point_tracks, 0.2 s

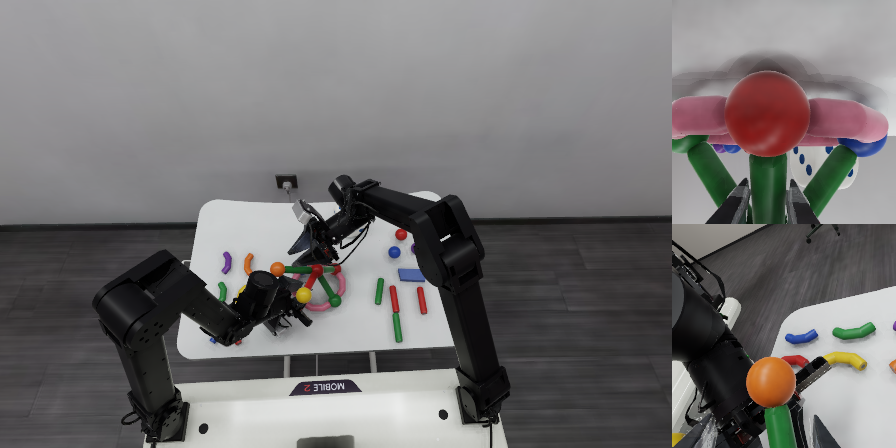R -90 74 853, -83 56 1, -28 -43 86, 45. L -74 157 934, 56 -14 81, -70 -60 38, 17. Camera 925, -1 -54 -84
0: (340.2, 226.9, 0.852)
1: (298.5, 264.9, 0.826)
2: (292.8, 250.0, 0.881)
10: (271.0, 303.9, 0.836)
11: (300.5, 283.6, 0.941)
12: (310.7, 293.6, 0.927)

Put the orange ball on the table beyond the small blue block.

0: (338.4, 228.1, 0.853)
1: (296.7, 266.2, 0.826)
2: (291.0, 251.0, 0.883)
10: (271.4, 304.1, 0.835)
11: (303.8, 286.3, 0.936)
12: (309.3, 291.8, 0.928)
